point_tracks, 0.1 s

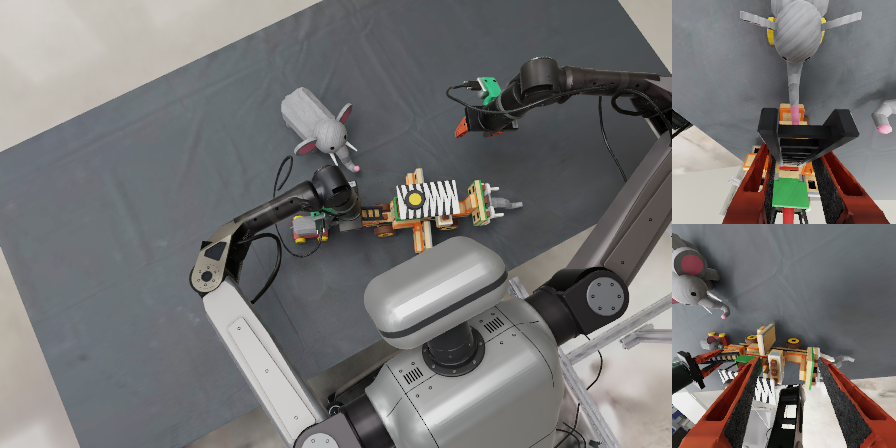R 294 -191 1093, -24 20 95, 97 -3 26, 62. L 50 -22 1195, 24 21 95, -11 -97 24, 31. Camera 1281, 0 -21 -98
0: (505.1, 111.4, 0.980)
1: (456.5, 134.2, 1.083)
2: (490.9, 134.7, 1.104)
10: (346.1, 202.1, 1.081)
11: (356.1, 204.2, 1.201)
12: (358.7, 225.3, 1.189)

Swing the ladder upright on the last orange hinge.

0: (505.1, 111.4, 0.980)
1: (456.4, 134.2, 1.083)
2: (490.9, 134.7, 1.104)
10: (353.3, 201.1, 1.077)
11: (359.4, 204.7, 1.197)
12: (361.6, 223.3, 1.187)
